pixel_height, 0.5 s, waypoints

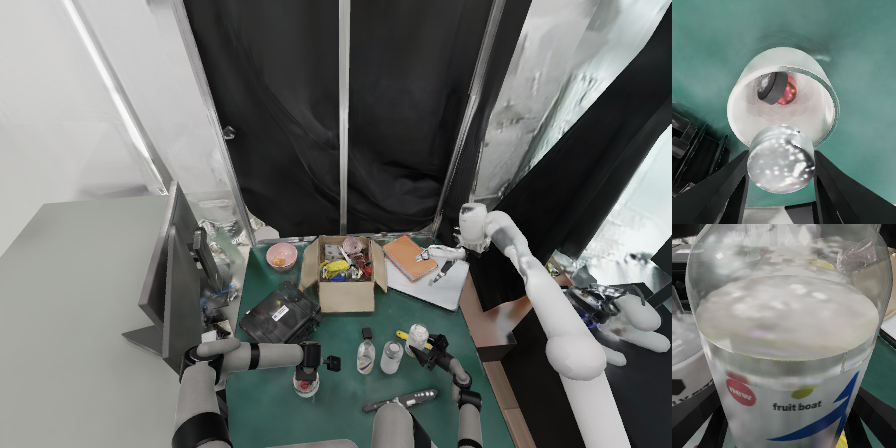R 267 1136 494, -72 16 68, 69 1 72, 63. L -130 1137 388, -14 99 -1, 2 -1 -100, 40. Camera 1280, -2 72 69, 100 2 0

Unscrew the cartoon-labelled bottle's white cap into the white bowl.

R418348124502501500487 L306373142501500500489
